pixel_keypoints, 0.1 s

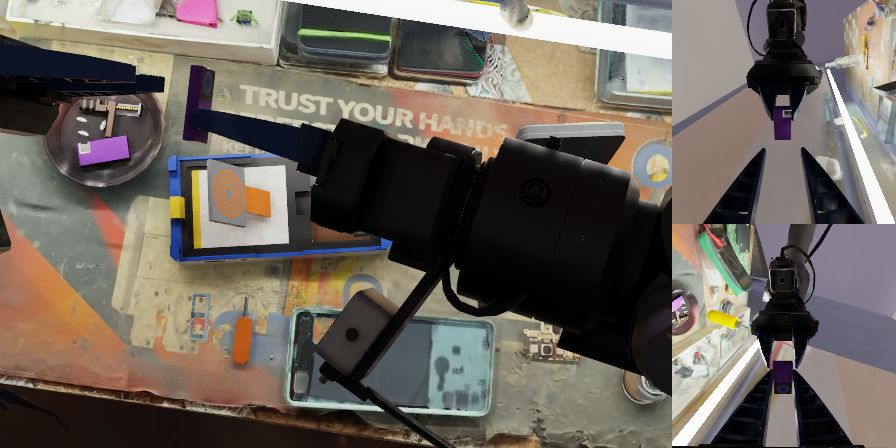R -66 -58 541, -93 -30 23, -24 1 -97, 19. L -120 -86 555, 97 6 -24, 24 1 97, 35. Camera 789, 0 -19 -98

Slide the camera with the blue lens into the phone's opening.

R583441500393351490376344512 L149275491346288487310268494
